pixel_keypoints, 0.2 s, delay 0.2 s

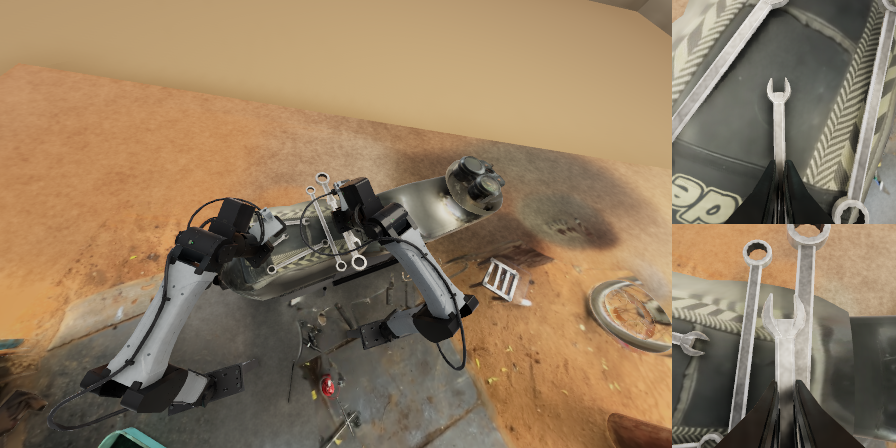R 12 -30 677, -37 -12 92, 88 -35 31, 13. L -194 65 634, 25 12 96, 72 65 -26, 6. Camera 643, 13 -46 -88

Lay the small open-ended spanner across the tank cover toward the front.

R522491500501487503506484497 L404527466435529474432522470
